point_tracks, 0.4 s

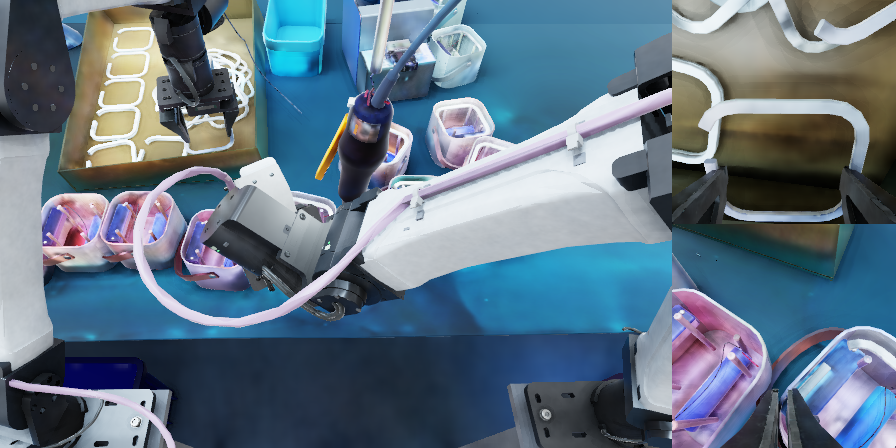R -89 10 562, -36 -20 91, 87 -41 26, 5. L -203 -145 681, -2 58 82, 97 -20 17, 59. Camera 557, 1 -53 -85
0: (292.9, 256.3, 0.453)
1: (259.2, 235.3, 0.559)
2: (276.4, 227.4, 0.565)
10: (187.9, 65.8, 0.583)
11: (232.5, 128.4, 0.688)
12: (181.9, 136.3, 0.675)

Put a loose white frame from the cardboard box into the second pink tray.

0: (293.6, 255.1, 0.451)
1: (260.9, 232.3, 0.557)
2: (275.0, 225.9, 0.562)
10: (178.9, 44.4, 0.553)
11: (230.2, 110.3, 0.660)
12: (173.1, 119.8, 0.647)
